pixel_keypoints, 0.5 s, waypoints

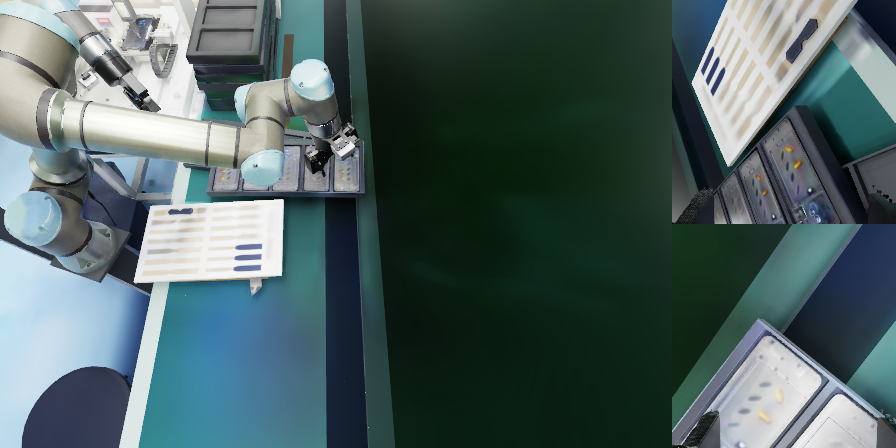R 1 -162 922, 16 37 92, -79 60 -10, 88. L -492 -297 937, 58 72 38, -50 -6 86, 88. Camera 915, 1 -42 -91

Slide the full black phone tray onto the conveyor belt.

R477369501505390496473425505 L274272491
